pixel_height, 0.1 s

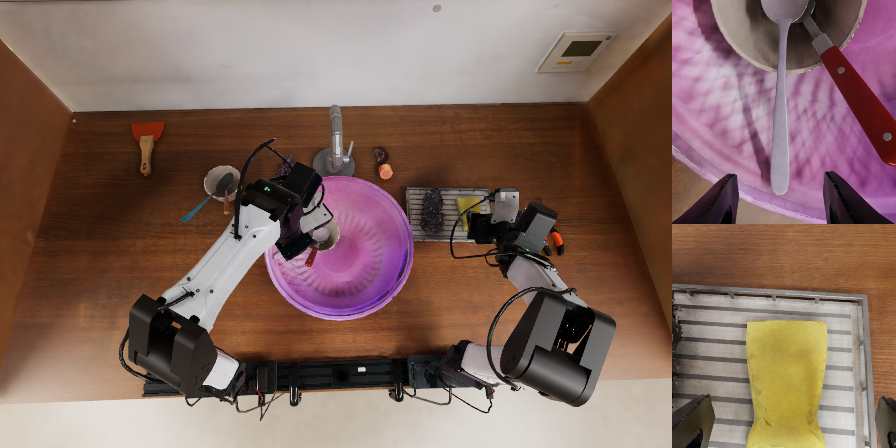R 381 829 344, -3 68 73, 100 -1 5, 73. L -92 758 248, -3 100 8, 62 8 -78, 41. Camera 915, 1 93 36, 100 -1 0

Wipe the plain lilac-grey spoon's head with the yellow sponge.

R478213057497501501501 L289246128500500499496
